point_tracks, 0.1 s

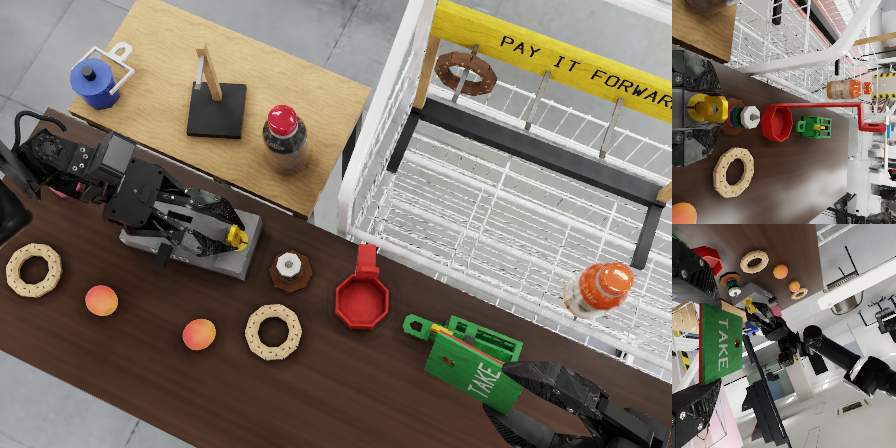R 156 161 729, -86 -44 26, 10 -65 -75, 72. L -136 16 960, 84 37 39, -27 92 -27, 25. Camera 985, 0 -29 -96
0: (606.1, 445.7, 0.697)
1: (480.2, 405.4, 0.764)
2: (504.2, 360.5, 0.695)
10: (147.4, 202.1, 0.913)
11: (227.8, 252.4, 0.954)
12: (238.6, 220.5, 0.966)

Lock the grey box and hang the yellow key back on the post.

0: (606.1, 445.8, 0.697)
1: (481.8, 402.3, 0.758)
2: (502.2, 364.1, 0.700)
10: (146.1, 207.0, 0.911)
11: (230.5, 247.7, 0.956)
12: (236.6, 224.8, 0.965)
